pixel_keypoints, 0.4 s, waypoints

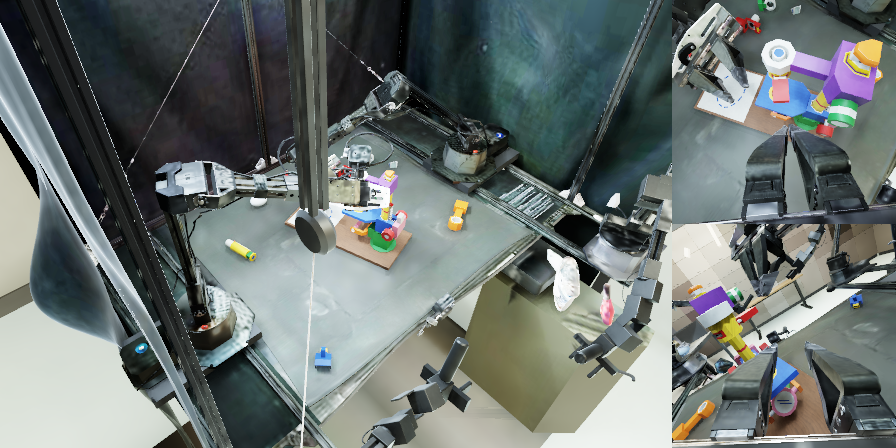R -7 -76 1301, 42 56 -72, -79 62 3, 27. L 56 -53 1194, 13 1 99, 99 8 -13, 0. Camera 1017, 0 -71 -71

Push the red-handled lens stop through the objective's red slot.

R480425500503451500492465500 L518465511525469510518468510
